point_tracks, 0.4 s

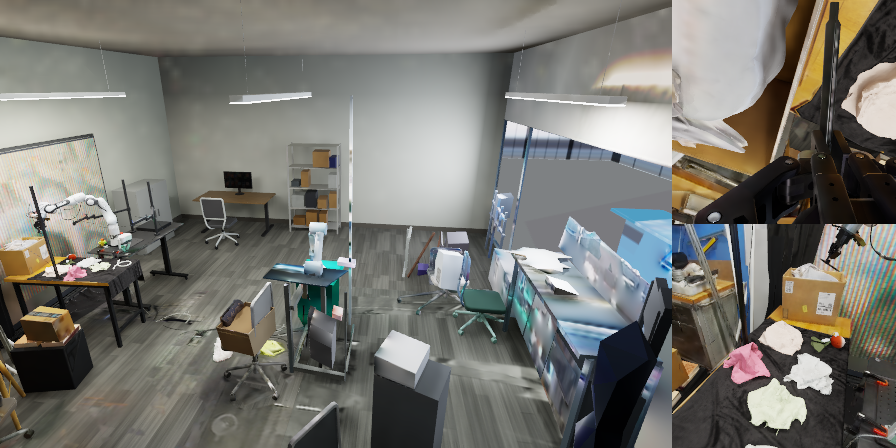R -3401 92 4268, -9 99 -9, 94 12 32, 10. Camera 1968, 0 -94 -34
0: (40.7, 221.7, 4.279)
1: (37.5, 231.9, 4.263)
2: (40.5, 232.2, 4.272)

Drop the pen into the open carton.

0: (35.6, 225.5, 4.313)
1: (32.9, 235.7, 4.287)
2: (34.8, 235.7, 4.290)
